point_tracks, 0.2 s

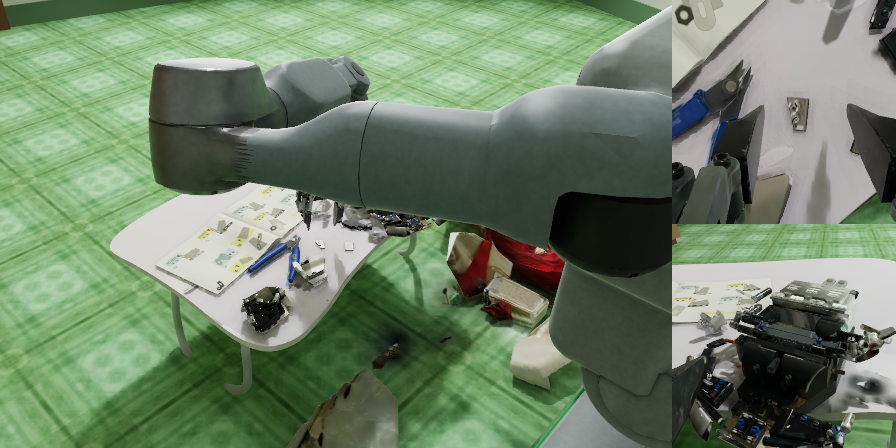R 190 -94 1149, -80 -10 60, 56 -47 68, 101. L -26 -1 1126, -8 63 78, 96 -17 23, 46. Camera 716, 0 -80 -60
0: (505.4, 175.2, 1.077)
1: (425.9, 186.3, 1.108)
2: (456.4, 158.2, 1.190)
10: (326.0, 177.2, 1.033)
11: (339.4, 220.5, 1.134)
12: (303.2, 226.7, 1.119)

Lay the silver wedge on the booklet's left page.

10: (325.5, 180.0, 1.036)
11: (332.7, 223.9, 1.134)
12: (309.0, 228.0, 1.124)
